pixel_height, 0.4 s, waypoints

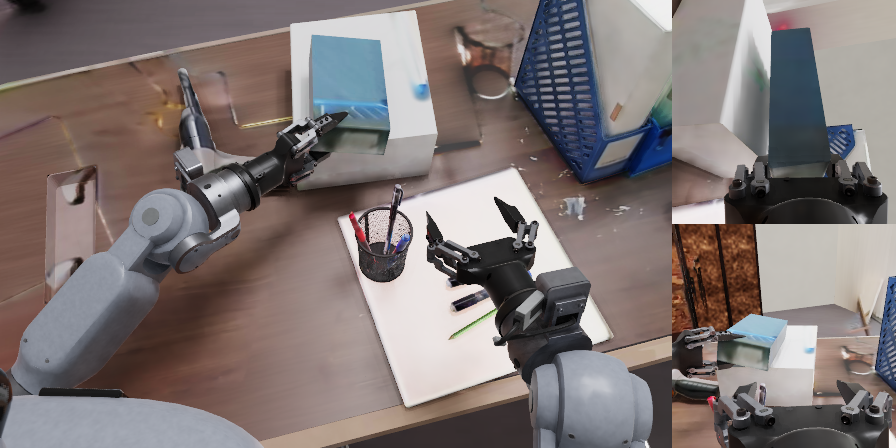R 138 641 412, -23 30 93, 97 2 23, 90. L -17 692 587, 73 15 66, 16 -99 4, 55. Camera 861, -3 85 52, 100 3 0

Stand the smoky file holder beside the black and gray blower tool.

L264107198501500550459
